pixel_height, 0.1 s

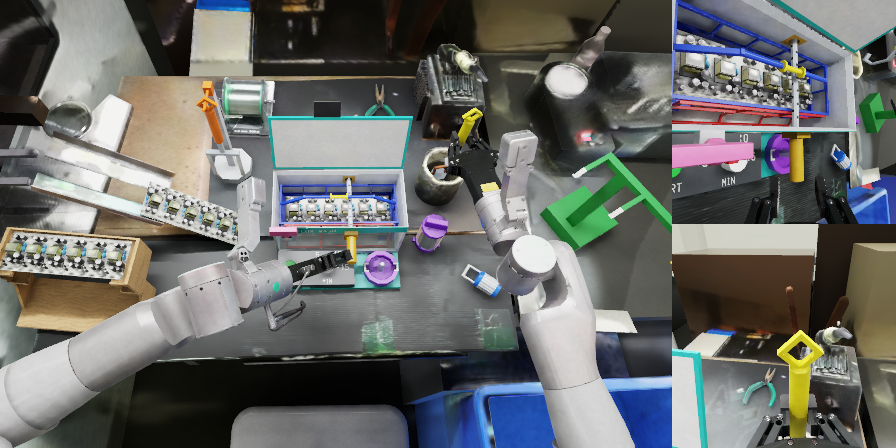R 240 661 465, -21 14 97, 98 -1 21, 16. L 22 729 265, 62 64 45, 71 -71 2, 35. Camera 865, 3 91 41, 100 -3 0

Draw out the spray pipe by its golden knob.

R462139203500500500484 L336260135500500500501
